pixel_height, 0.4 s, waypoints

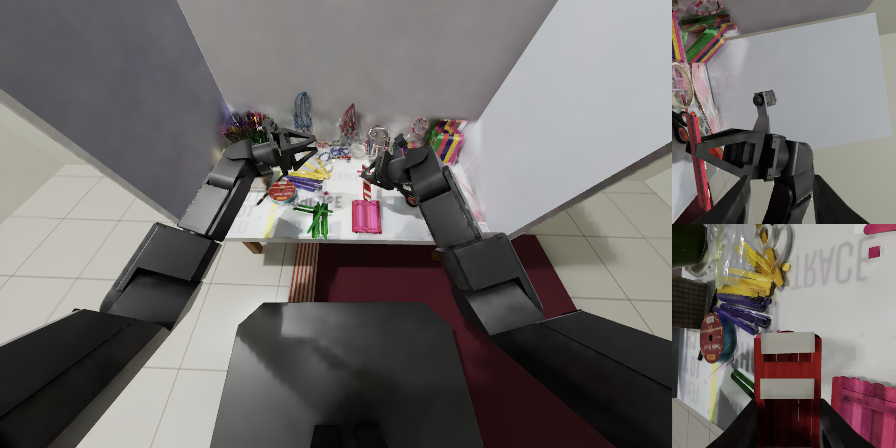R 95 407 399, -63 66 41, 73 68 3, 31. L -58 299 400, 95 -6 30, 0 -98 -18, 35. Base. Camera 528, 0 86 51, 100 0 0

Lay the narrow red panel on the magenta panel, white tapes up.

R369195081493504454495 L313146226499501500499 B500500500
